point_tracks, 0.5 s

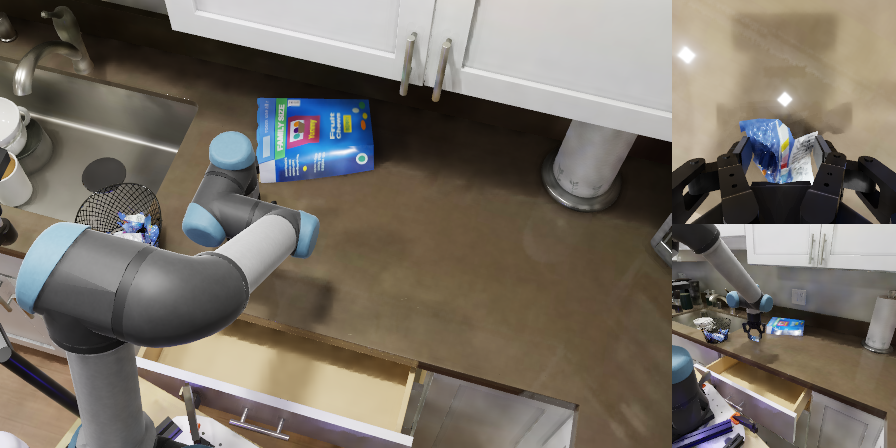R -182 21 1525, -1 51 86, 98 -17 11, 55. Camera 1371, 0 -51 -86
0: (241.3, 202.8, 1.422)
1: (229.1, 237.5, 1.521)
2: (265.3, 231.1, 1.529)

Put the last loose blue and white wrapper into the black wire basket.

0: (186.2, 171.4, 1.323)
1: (181.5, 207.7, 1.425)
2: (211.7, 206.2, 1.427)
